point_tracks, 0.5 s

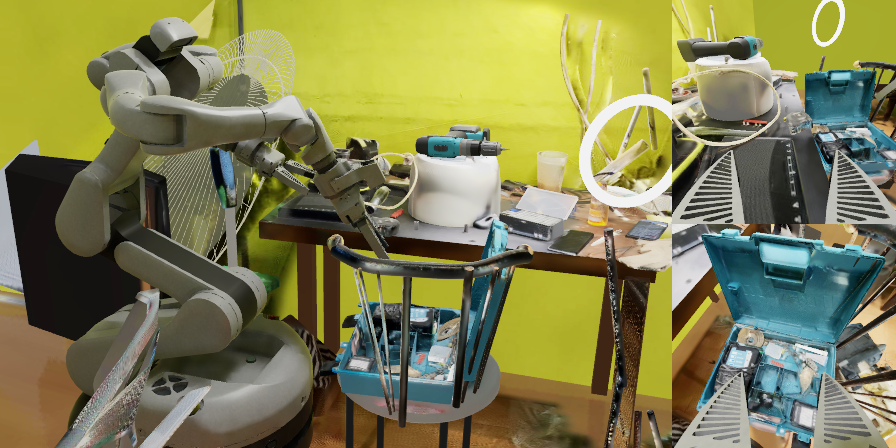R 109 65 1703, 53 79 30, 3 34 -94, 95. L -63 -110 2104, 87 48 -14, -32 31 -90, 119. Camera 932, 0 -94 -34
0: (356.7, 210.3, 1.667)
1: (382.3, 243.5, 1.758)
2: (386.8, 262.6, 1.649)
10: (276.6, 164.4, 2.121)
11: (304.6, 191.4, 2.042)
12: (321.8, 178.1, 2.167)

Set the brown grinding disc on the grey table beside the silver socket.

0: (356.4, 213.2, 1.651)
1: (383.6, 246.9, 1.739)
2: (385.6, 266.7, 1.629)
